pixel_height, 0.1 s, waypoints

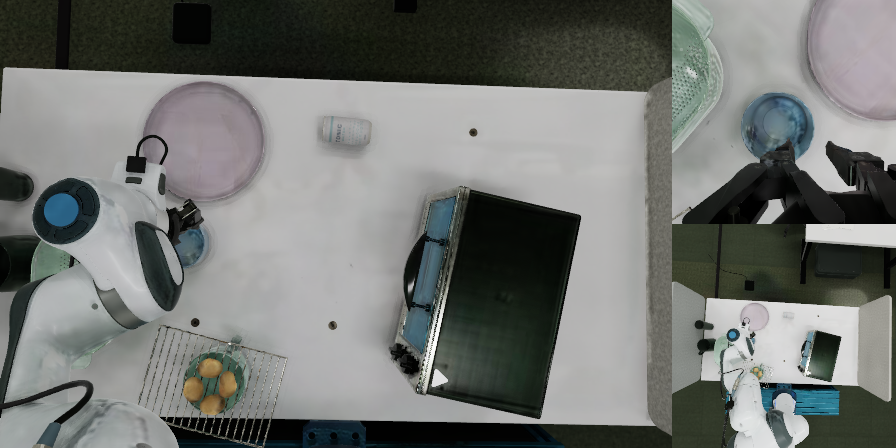R -272 817 16, -2 100 -1, 75 2 66, 37. Camera 935, 3 100 4, 100 -3 0

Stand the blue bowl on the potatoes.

R189227104501497497501
